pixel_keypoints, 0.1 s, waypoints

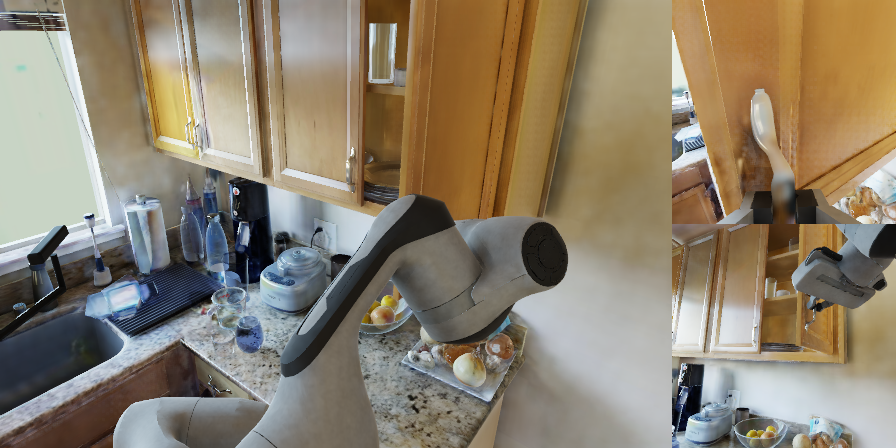R 149 43 736, -27 4 96, 96 -12 27, 12. Camera 938, 0 -92 -40

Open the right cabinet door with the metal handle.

R634542498586542498599538496
